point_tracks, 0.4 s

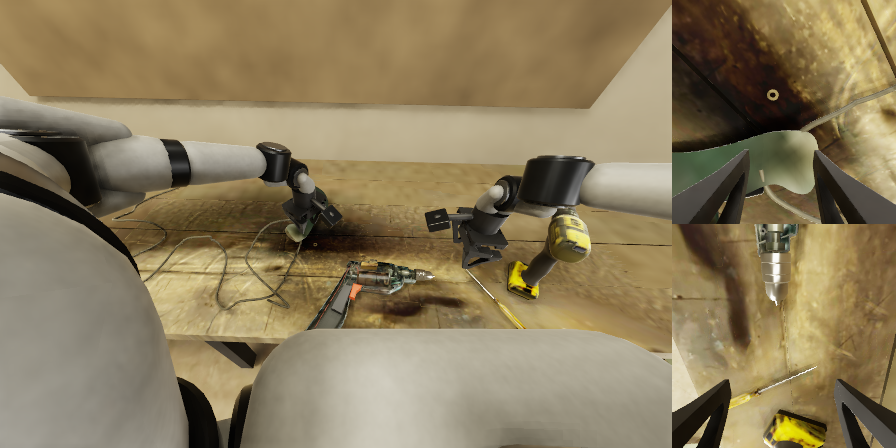R 292 64 504, -2 71 71, 12 -70 70, 71. L -83 3 622, -3 69 72, -64 54 -55, 44. Base. Camera 535, 1 -69 -72
0: (489.4, 213.5, 0.419)
1: (468.7, 268.6, 0.472)
2: (457.4, 237.2, 0.536)
10: (303.7, 191.4, 0.536)
11: (298.7, 231.4, 0.605)
12: (314.7, 219.0, 0.640)
base: (0.000, 0.000, 0.000)

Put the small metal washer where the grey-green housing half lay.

0: (489.4, 213.5, 0.419)
1: (468.7, 268.9, 0.472)
2: (457.3, 237.1, 0.536)
10: (307.8, 196.4, 0.544)
11: (302.9, 235.7, 0.612)
12: (318.1, 222.7, 0.649)
